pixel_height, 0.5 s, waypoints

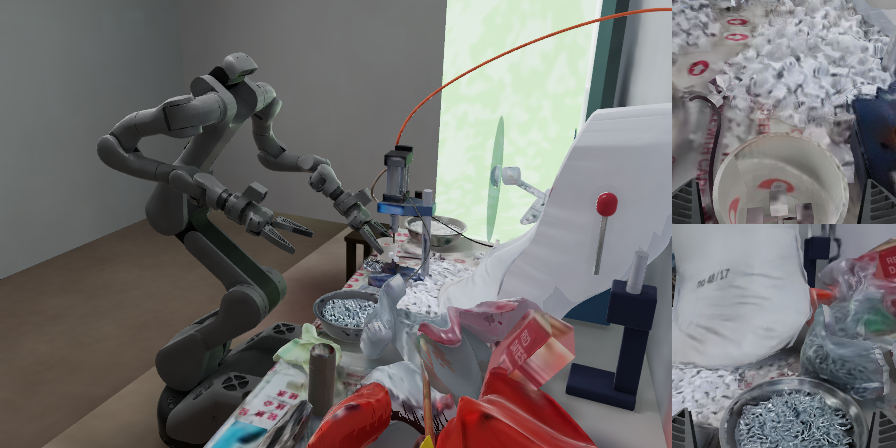R -100 639 1605, 87 37 -32, -35 1 -94, 119. L 178 810 1998, 68 66 -30, -40 0 -92, 109. Camera 877, 0 34 94, 100 0 0

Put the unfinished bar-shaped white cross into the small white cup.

L384234112498505496502
